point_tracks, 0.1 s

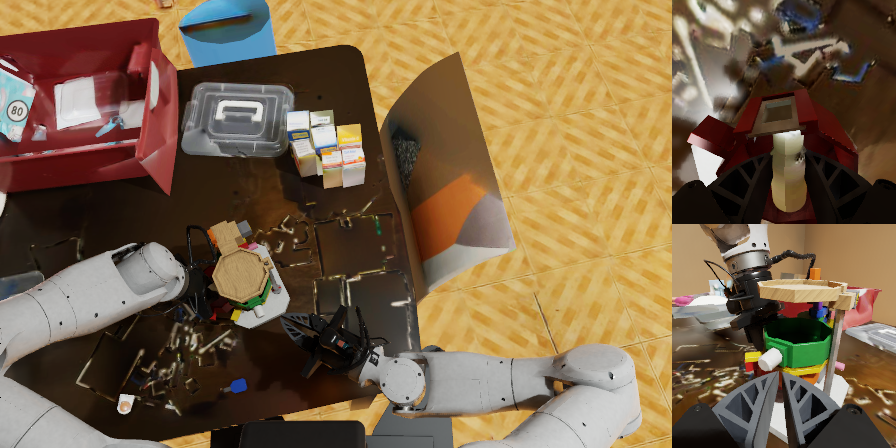R -91 191 1052, -85 -39 36, 50 -81 31, 4. L -266 142 1165, 25 22 94, -53 -79 32, 28. Camera 1194, -1 -38 -92
0: (341.6, 350.9, 1.009)
1: (286.0, 327.1, 1.049)
2: (292.5, 316.5, 1.056)
10: (184.3, 283.3, 1.052)
11: (207.7, 280.6, 1.173)
12: (217.9, 298.9, 1.158)

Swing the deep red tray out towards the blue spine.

0: (341.7, 351.0, 1.009)
1: (286.2, 326.9, 1.048)
2: (292.5, 316.7, 1.056)
10: (184.9, 283.9, 1.056)
11: (208.8, 282.1, 1.176)
12: (217.8, 298.3, 1.162)
